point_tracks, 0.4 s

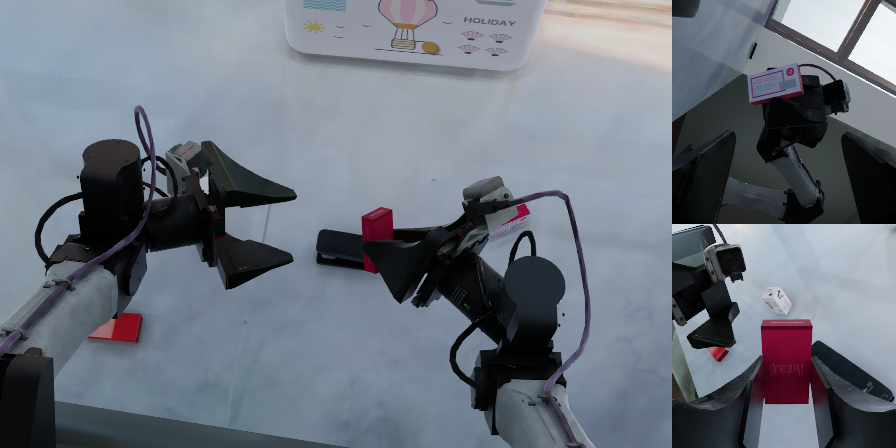R 56 20 942, -68 -64 36, 66 -32 68, 35. L -61 1 930, 93 -17 33, 8 -77 -64, 87. Camera 1033, 0 -41 -91
0: (464.6, 313.1, 0.899)
1: (370.5, 249.7, 0.923)
2: (400.5, 233.3, 0.960)
10: (173.7, 244.2, 0.891)
11: (282.9, 187.1, 0.896)
12: (278.9, 260.5, 0.964)

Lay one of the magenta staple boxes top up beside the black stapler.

0: (444.5, 309.8, 0.898)
1: (367.1, 230.3, 0.919)
2: (377.8, 224.7, 0.933)
10: (187.2, 238.4, 0.903)
11: (295.3, 183.0, 0.913)
12: (293.0, 266.4, 0.965)
